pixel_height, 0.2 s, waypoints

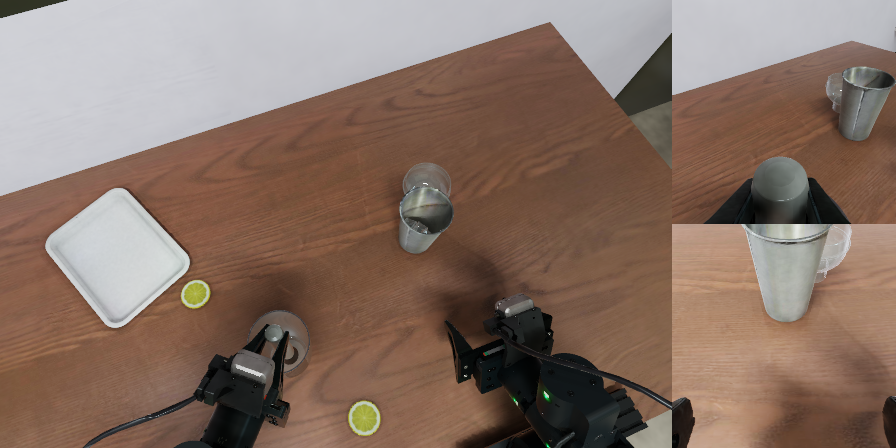R 205 634 130, -30 49 82, 94 0 34, 91. L -81 567 91, 33 18 93, 94 -1 -34, 23. Camera 760, 0 91 40, 100 0 0

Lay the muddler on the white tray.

R479318126 L274339193500500500491
